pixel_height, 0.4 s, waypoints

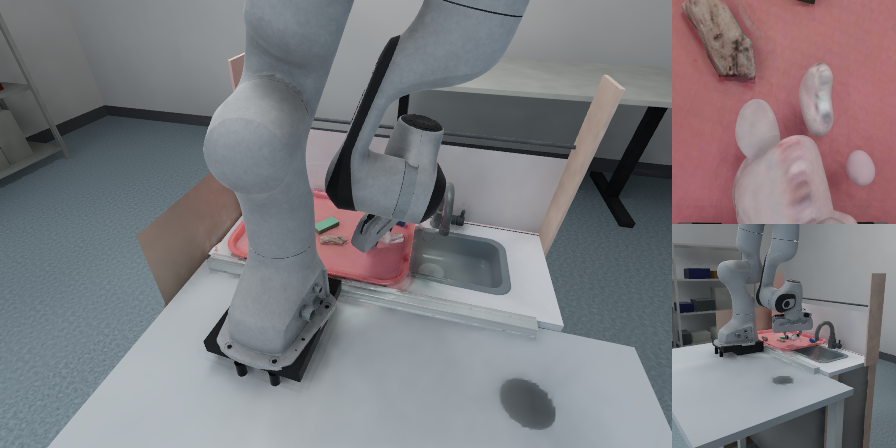R 95 486 608, -15 97 19, 63 -5 78, 44. Camera 541, 0 60 80, 100 0 0

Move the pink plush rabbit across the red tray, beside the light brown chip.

R377245034499505508497
